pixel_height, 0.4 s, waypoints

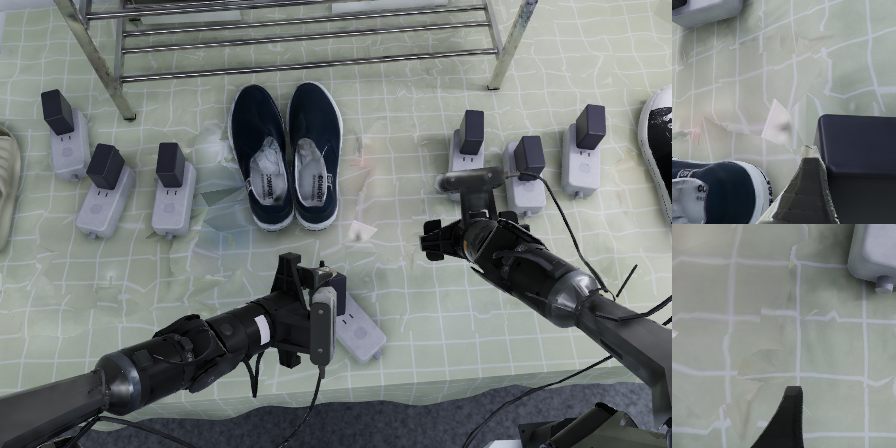R 180 771 314, 3 88 48, 99 -8 9, 73. L -16 745 212, 60 65 47, -2 59 -80, 56. Camera 854, 0 92 39, 100 0 0

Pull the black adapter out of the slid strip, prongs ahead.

R471194083506516507501 L326290100507518525494
